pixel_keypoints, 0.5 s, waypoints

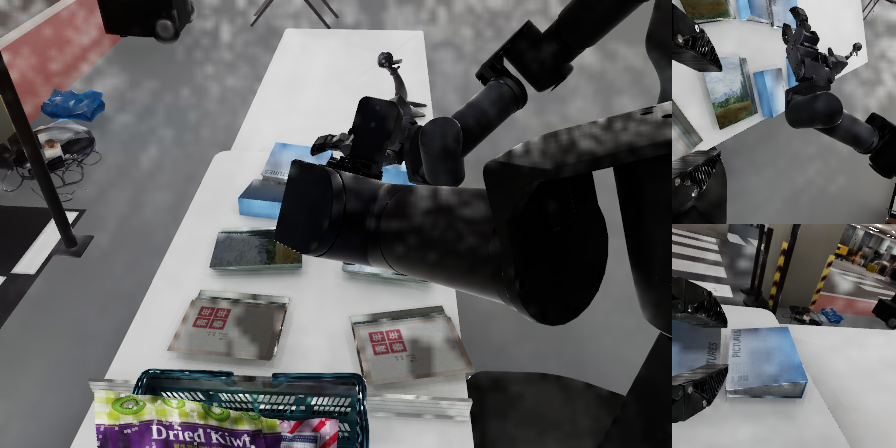R -29 -153 1232, -63 5 78, 62 63 46, 38. L 84 -17 791, 36 1 93, 90 27 -35, 81. Camera 764, 0 -78 -63

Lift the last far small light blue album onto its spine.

R520411519487400529494430518 L533478500590497499524469501
